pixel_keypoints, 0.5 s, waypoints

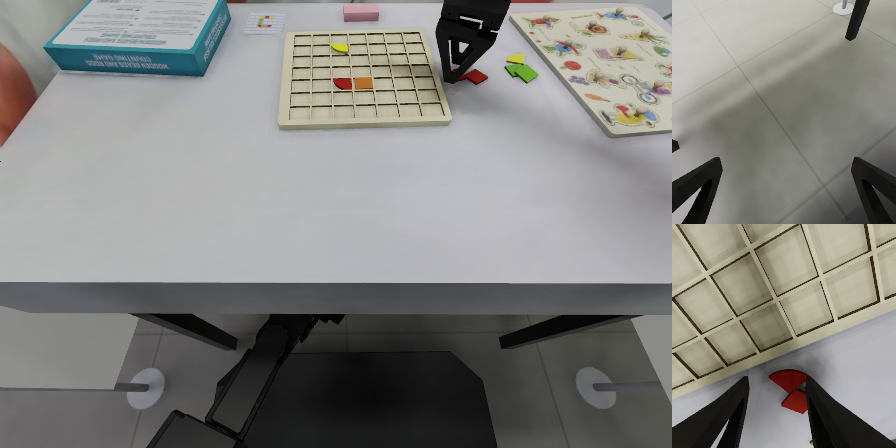R 165 -220 412, 1 50 86, 41 -79 46, 44. L -15 124 678, 37 -28 88, 83 54 -18, 99. Base. Camera 274, -1 -49 -87

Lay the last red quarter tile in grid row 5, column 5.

R666111497617274498630233501 L469623500 B500500500
